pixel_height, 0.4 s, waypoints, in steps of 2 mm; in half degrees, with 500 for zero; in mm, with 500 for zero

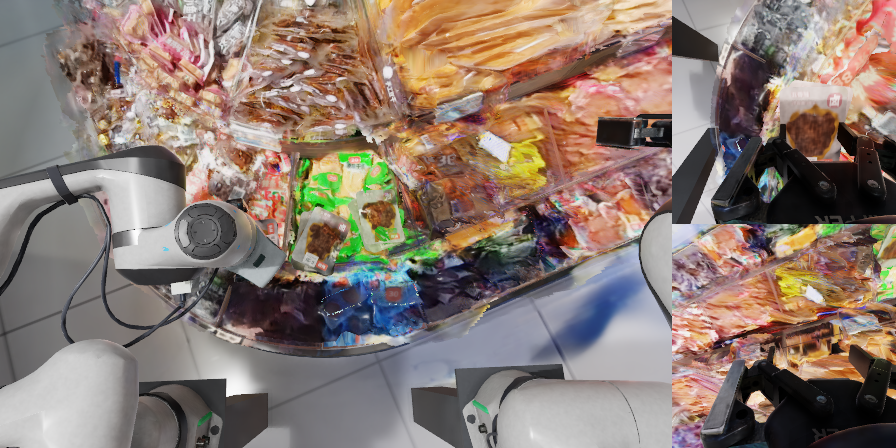R 367 557 287, -2 87 50, -100 -1 -3, 88. L -166 913 234, -3 98 21, -14 -21 97, 65. Camera 1852, 0 96 28, 100 0 0

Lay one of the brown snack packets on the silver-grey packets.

L245241485500500500499
